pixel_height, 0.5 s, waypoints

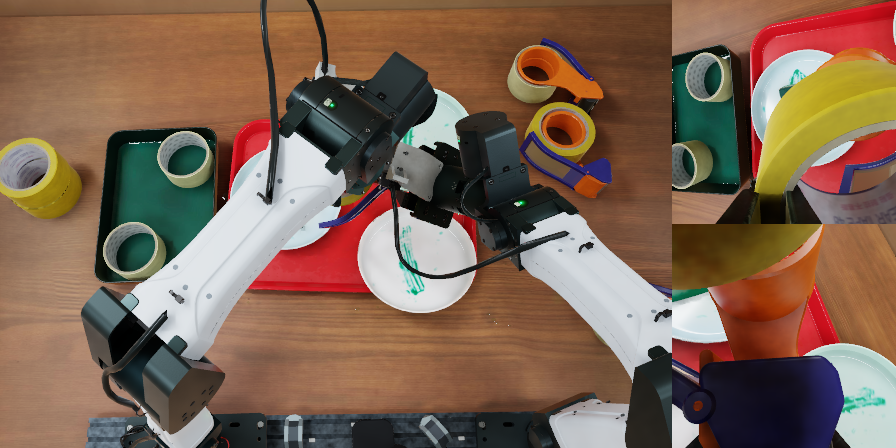R 81 738 327, -57 67 47, 33 -34 88, 39. L -48 631 304, -31 86 41, 93 36 -5, 12. Camera 890, -1 94 33, 100 2 0

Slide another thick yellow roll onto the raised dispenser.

R401176152500500500461 L311156251509499502488
